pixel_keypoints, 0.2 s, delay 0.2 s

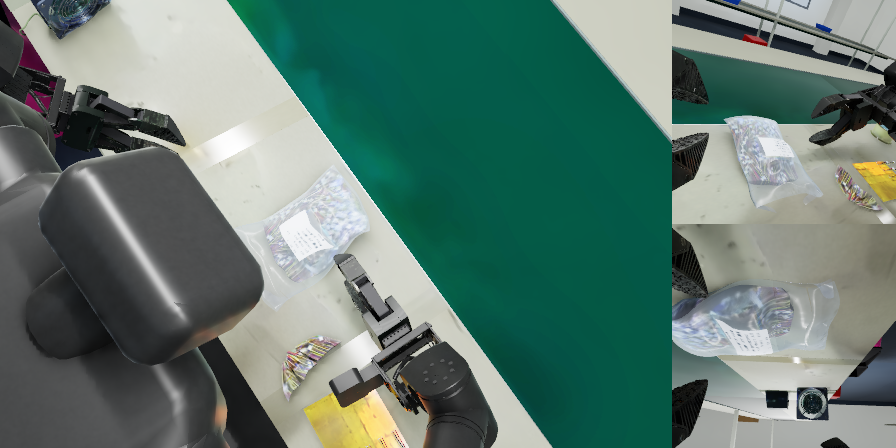R 8 67 1318, -50 -62 60, -23 -57 -79, 75. L -243 -118 1253, 88 26 39, -47 57 68, 28. Camera 1365, 0 -28 -96

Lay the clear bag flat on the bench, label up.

R546643499514591501499542498 L265349500337399499347373501
